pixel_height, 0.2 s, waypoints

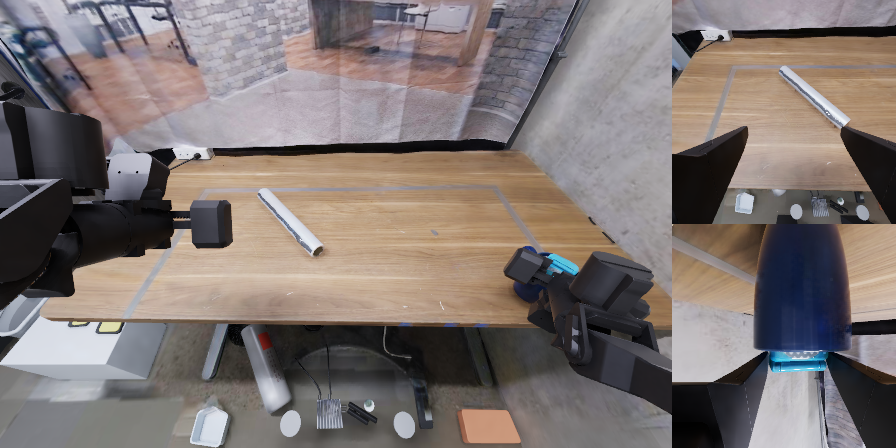R 453 422 264, 57 37 73, -79 0 62, 49. L -236 272 266, 0 65 76, 100 0 0, 86. Camera 540, -1 73 68, 100 1 0

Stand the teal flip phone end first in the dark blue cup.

R562270118500500500491 L191220268500500500500
